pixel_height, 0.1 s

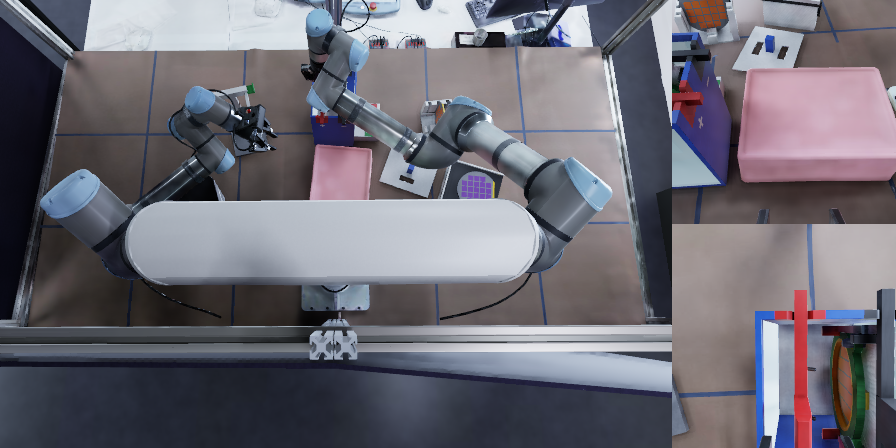R -58 1297 788, 0 100 0, 100 0 -4, 49. L -227 1305 571, 57 82 -6, -10 -1 -100, 42. Camera 1607, -1 98 21, 100 1 0

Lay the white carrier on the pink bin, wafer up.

R325082313516497499499 L273142302500500500501
